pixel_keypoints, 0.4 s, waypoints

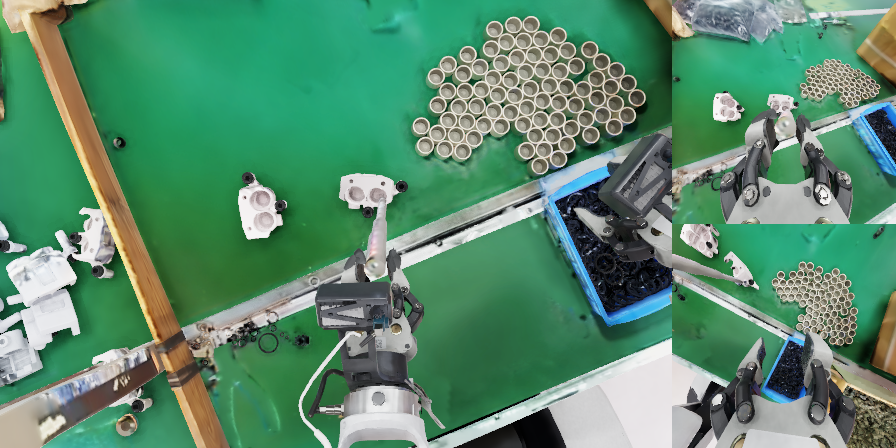R 285 -33 599, -48 -38 79, 64 -77 2, 52. L 46 44 632, 0 -87 50, 99 -8 -14, 25. Camera 820, -1 -4 -100

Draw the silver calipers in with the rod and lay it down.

R865522501738496500782416501 L541722472545562479528564473
